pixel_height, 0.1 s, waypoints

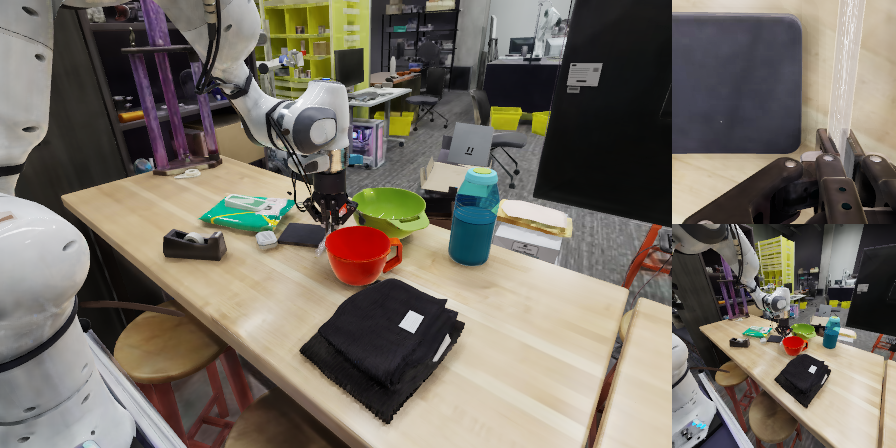R -22 440 788, -1 100 0, 96 1 -28, 10. Camera 482, -1 47 88, 100 2 0

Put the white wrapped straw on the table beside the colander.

R333236034500500500499
